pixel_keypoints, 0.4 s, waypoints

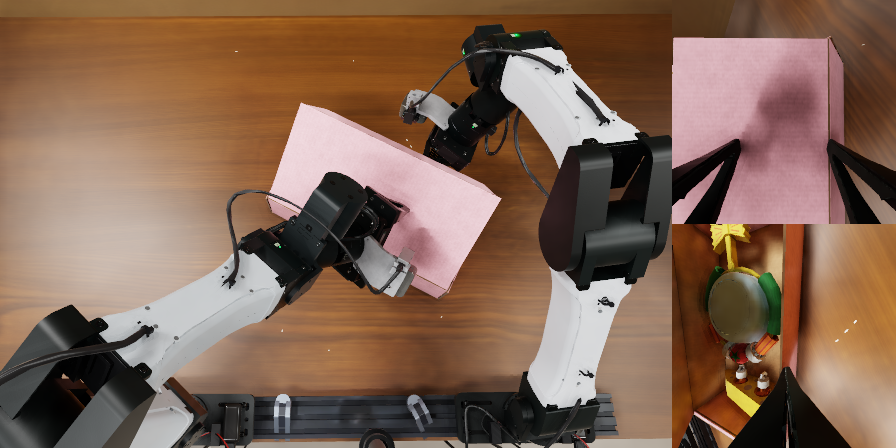R 153 -102 779, -42 44 79, 41 -69 60, 0. L 80 15 703, 68 -9 73, -36 83 43, 89. Camera 788, 0 -30 -95

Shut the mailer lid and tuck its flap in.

R636344484585417483588406484 L491544529529565529557477523
